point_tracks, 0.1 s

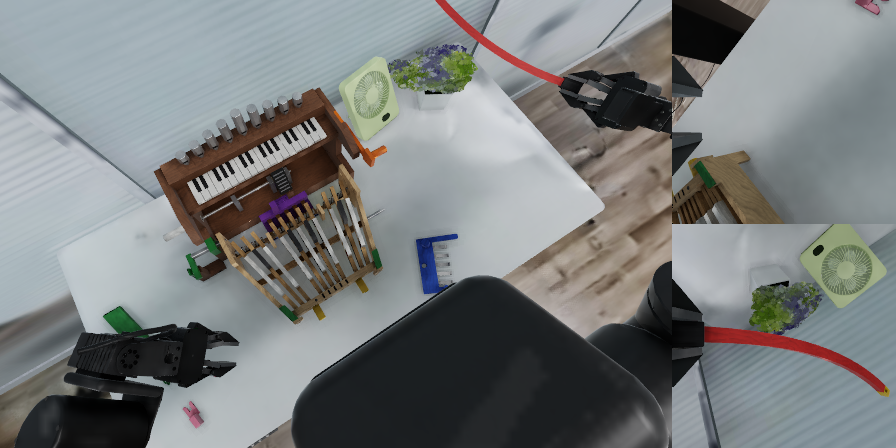R 442 -255 675, -44 -57 69, 25 -82 -52, 20. L -192 228 641, 47 29 83, 7 -95 29, 28. Camera 848, 0 -31 -95
0: (640.9, 109.1, 0.592)
1: (568.5, 97.1, 0.685)
2: (581.1, 75.2, 0.665)
10: (168.5, 354.2, 0.541)
11: (228.9, 339.3, 0.648)
12: (224.6, 368.0, 0.634)

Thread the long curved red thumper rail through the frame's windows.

0: (650.3, 95.6, 0.581)
1: (577.0, 79.3, 0.666)
2: (582.6, 67.8, 0.654)
10: (153.8, 382.6, 0.536)
11: (216.2, 360.5, 0.644)
12: (214.1, 390.5, 0.629)
